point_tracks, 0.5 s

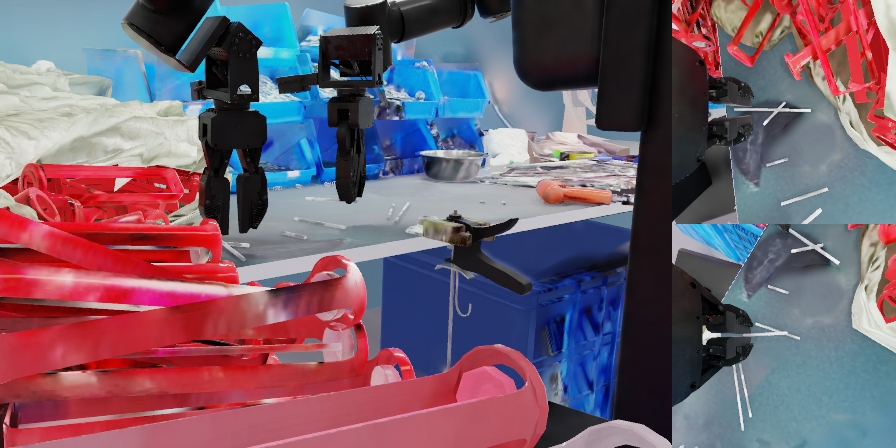R 25 -50 1132, -1 98 20, 36 -19 92, 5. L -145 1 949, -3 97 25, 88 -10 47, 18. Camera 239, 1 -98 -21
0: (351.5, 122.7, 1.108)
1: (348.2, 195.5, 1.120)
2: (353.3, 193.3, 1.144)
10: (232.6, 139.9, 0.919)
11: (246.3, 223.2, 0.958)
12: (220.7, 225.9, 0.940)

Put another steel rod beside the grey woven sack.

0: (327.8, 136.1, 1.061)
1: (323.4, 211.5, 1.077)
2: (331.5, 209.9, 1.092)
10: (232.6, 139.9, 0.919)
11: (246.7, 223.1, 0.958)
12: (220.5, 225.8, 0.940)
